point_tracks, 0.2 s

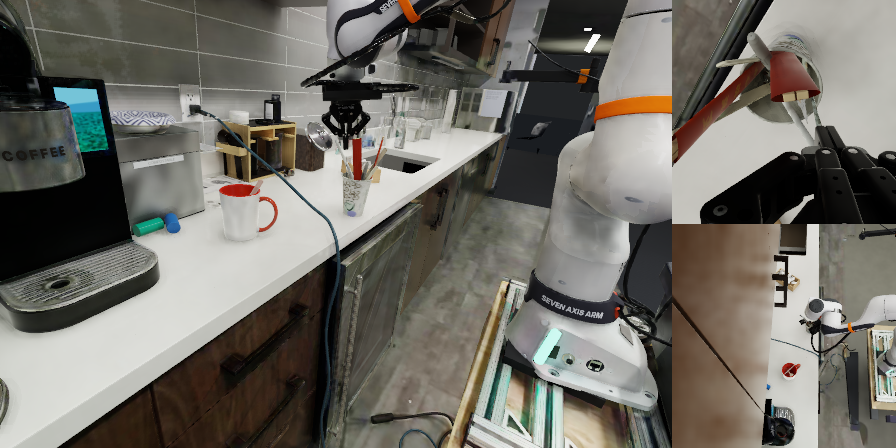R 27 -218 888, 2 80 60, -100 4 -2, 2. Camera 554, 9 -91 -40
0: (345.8, 99.2, 0.816)
1: (350.0, 144.2, 0.888)
2: (341.9, 144.5, 0.888)

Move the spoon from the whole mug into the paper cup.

0: (346.0, 100.5, 0.825)
1: (349.8, 144.9, 0.898)
2: (342.6, 145.2, 0.897)
